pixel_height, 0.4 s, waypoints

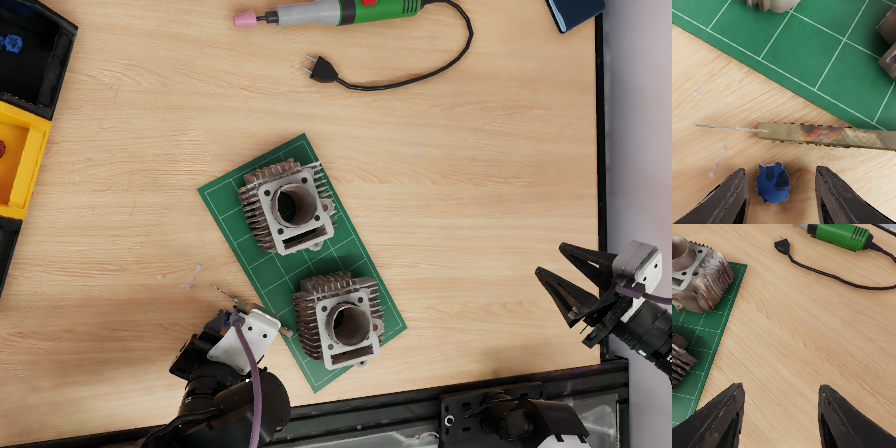R 460 494 -43, -49 64 59, 76 -1 65, 41. L 96 693 -129, 31 80 51, 87 -2 -50, 35. Camera 714, 33 94 1, 94 -33 0

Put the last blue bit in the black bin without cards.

R557264220500500500501 L228324015499501501491
